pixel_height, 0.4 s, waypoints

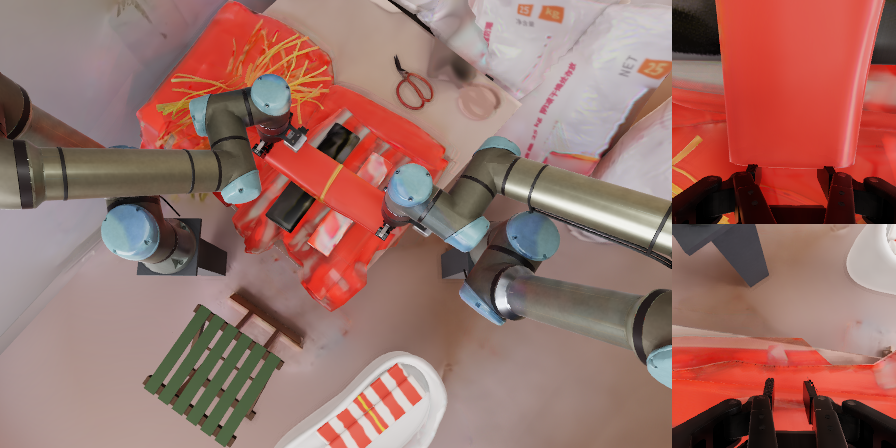R 138 981 223, 1 100 0, -57 0 -82, 30. L -172 987 443, -15 98 10, -57 0 -82, 55. Camera 1084, 0 98 22, 100 0 0

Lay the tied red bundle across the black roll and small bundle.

R391223097501500501500 L274145090500500499500
